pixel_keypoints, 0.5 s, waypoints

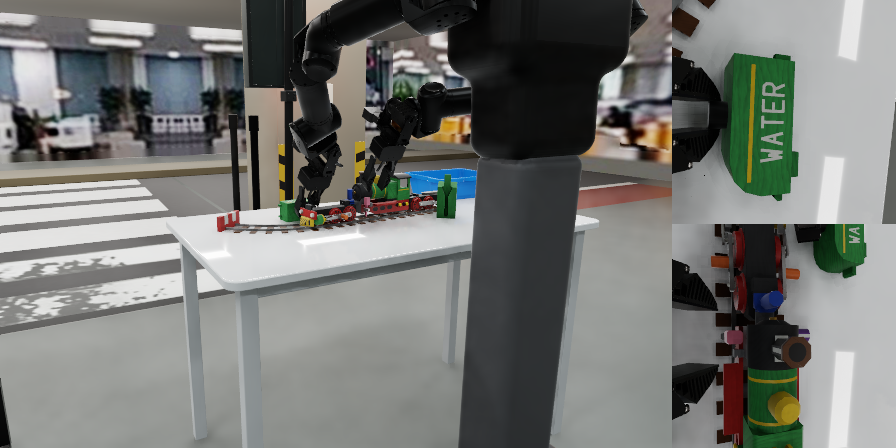R 109 -112 1454, -25 75 61, 84 -14 52, 46. L -100 -36 1510, -30 75 59, 81 -13 57, 22. Camera 344, 0 -97 -23

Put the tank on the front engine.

R550392500527445498547442502 L473387460465438458460438466
